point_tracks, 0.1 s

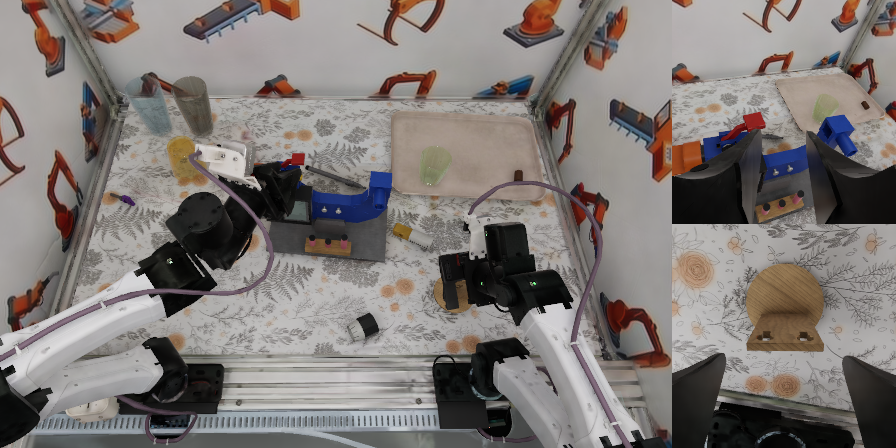R 266 129 916, -12 -1 99, 98 -17 11, 95. L -85 -89 758, 42 -81 40, 88 26 -40, 35. Camera 954, 2 -49 -87
0: (498.3, 300.1, 0.797)
1: (442.4, 294.8, 0.909)
2: (497.5, 283.9, 0.922)
10: (247.9, 229.6, 0.710)
11: (298.8, 173.6, 0.747)
12: (270.5, 166.4, 0.769)

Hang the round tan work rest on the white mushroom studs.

0: (498.3, 300.0, 0.797)
1: (442.4, 294.7, 0.909)
2: (497.5, 283.8, 0.922)
10: (248.5, 230.3, 0.710)
11: (300.1, 175.0, 0.748)
12: (271.6, 167.3, 0.770)
